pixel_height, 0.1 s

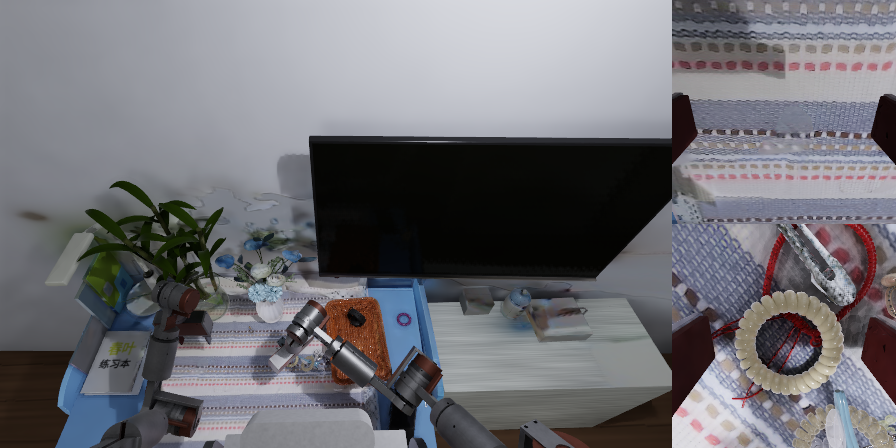R -172 1196 469, -19 97 18, 69 0 73, 69. L -481 1136 503, 0 100 -1, 100 0 0, 84. Camera 1222, -1 75 67, 100 1 0

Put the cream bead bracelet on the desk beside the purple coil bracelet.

R290357020500500500499 L195340086
